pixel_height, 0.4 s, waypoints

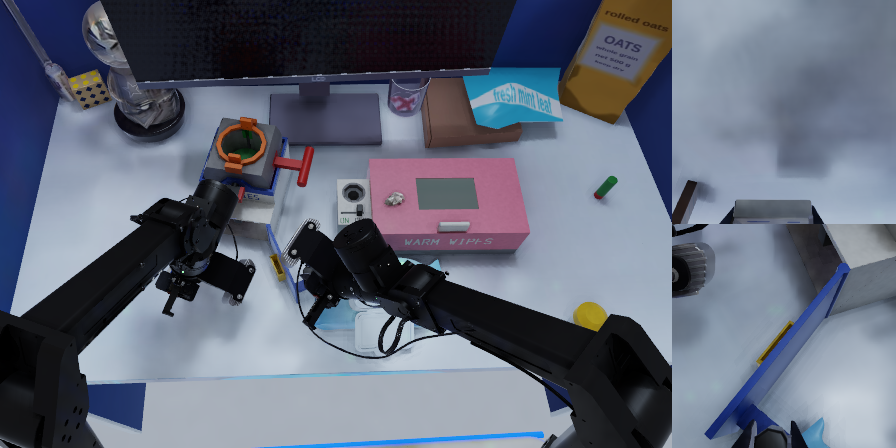R -27 771 316, -62 70 37, 51 0 86, 17. L -232 801 329, -29 94 17, -31 7 -95, 33. Camera 851, 2 89 46, 100 -2 0

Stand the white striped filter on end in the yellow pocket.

R308273080500500500485 L207267063501479451488
